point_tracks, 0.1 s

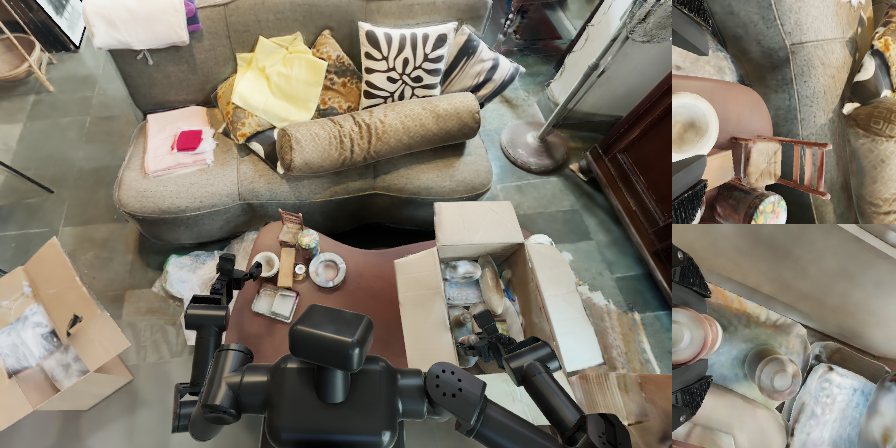R 459 407 1255, -15 15 98, 90 -38 20, 42. L -340 130 1366, 14 -44 89, 98 18 -6, 82. Camera 1491, 0 -45 -89
0: (487.2, 347.2, 1.137)
1: (460.5, 344.8, 1.249)
2: (475.3, 337.0, 1.261)
10: (234.1, 276.3, 1.260)
11: (259.4, 260.8, 1.363)
12: (233.3, 255.9, 1.370)

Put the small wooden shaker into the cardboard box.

0: (486.3, 347.4, 1.145)
1: (461.8, 344.0, 1.258)
2: (472.8, 338.1, 1.267)
10: (234.1, 276.2, 1.260)
11: (259.4, 260.8, 1.363)
12: (233.3, 255.8, 1.370)
